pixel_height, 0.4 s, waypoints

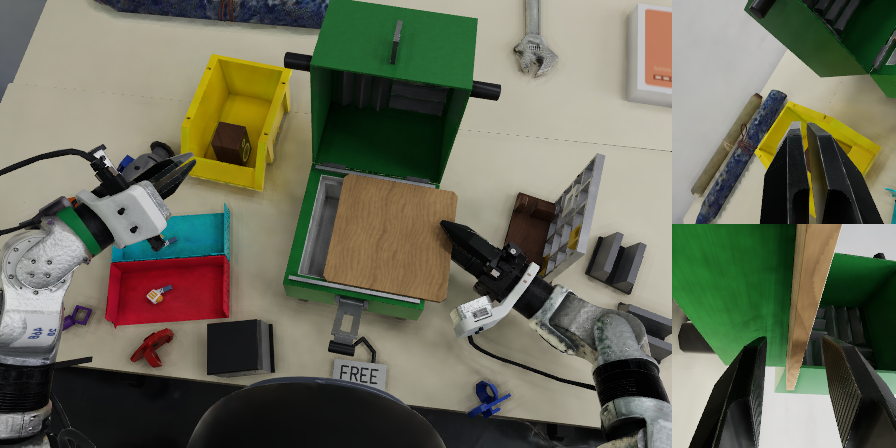R 138 596 247, -76 1 65, -2 -100 0, 27. L -161 492 285, 67 18 72, 44 69 -57, 0. Camera 683, 0 92 40, 100 0 0

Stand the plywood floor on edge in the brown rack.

R448234087499501501473 L186165191500500500500
